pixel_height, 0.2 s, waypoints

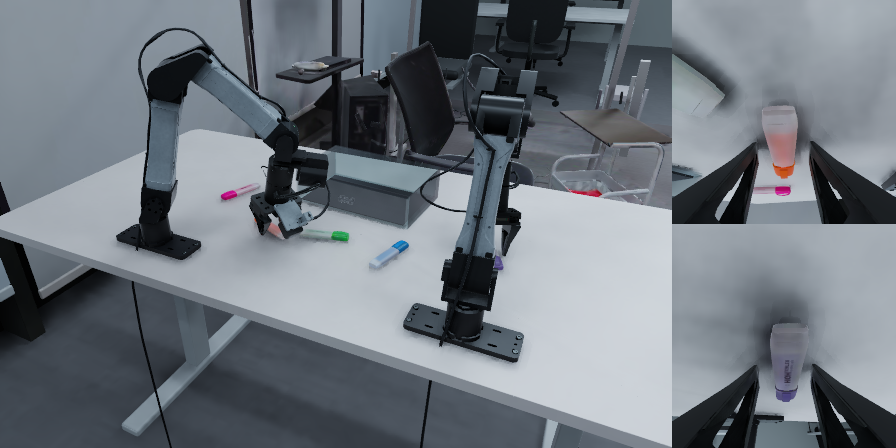R 335 602 959, -2 96 -29, 100 1 -4, 54. L -153 602 1068, -19 95 23, -78 0 -63, 55. Camera 616, 0 49 87, 100 1 0

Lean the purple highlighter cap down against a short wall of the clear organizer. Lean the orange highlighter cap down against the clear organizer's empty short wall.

R491249012501503500460 L275227013498498499460
